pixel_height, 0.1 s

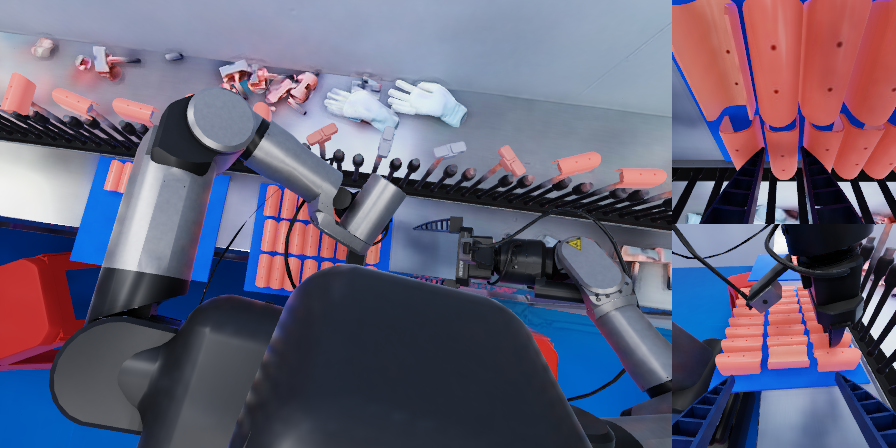R 175 764 80, -90 41 13, 15 1 99, 99. L 61 823 187, 3 97 25, -99 0 11, 35. Camera 864, 0 98 18, 100 0 0

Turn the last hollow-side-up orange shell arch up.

R417253100500500500501 L362210046500500500499
